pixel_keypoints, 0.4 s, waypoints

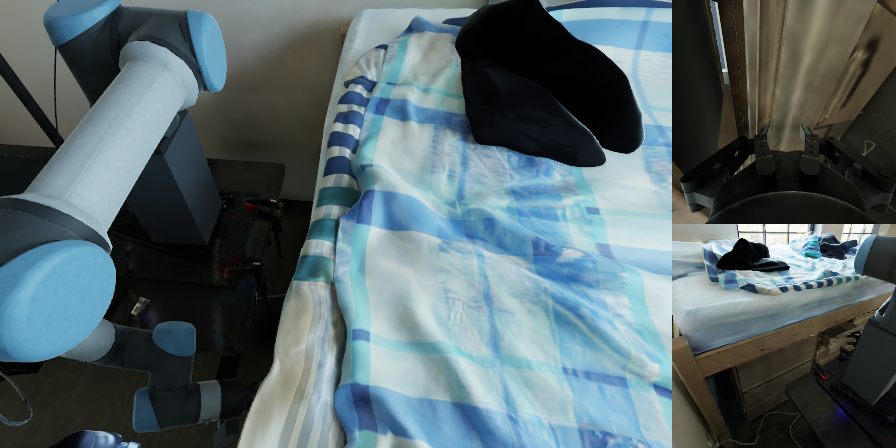R -108 371 842, 86 9 51, -45 63 63, 46. Camera 483, 0 -61 -79

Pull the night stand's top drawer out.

R386755505443736509435750504
